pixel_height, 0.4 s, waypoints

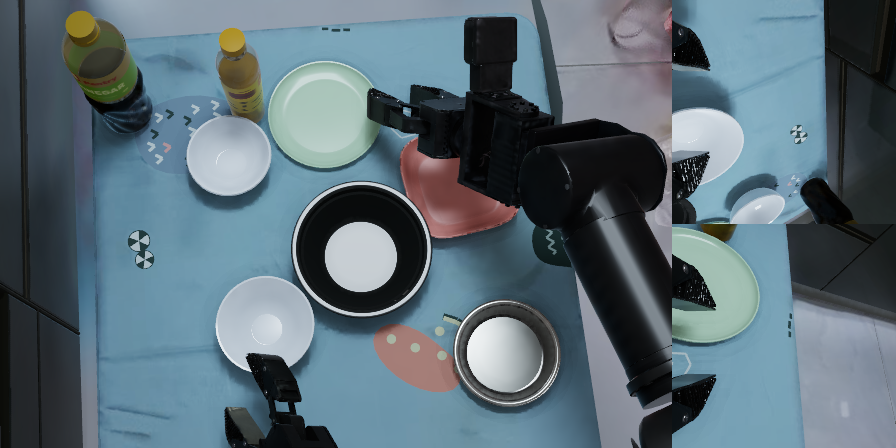R 68 1117 448, -45 71 54, 89 39 24, 23. L -96 1085 106, -41 64 65, 36 -54 76, 32. Camera 1158, 0 97 25, 100 0 0

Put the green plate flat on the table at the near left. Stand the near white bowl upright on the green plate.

R379098018500500500499 L245367043500500500499
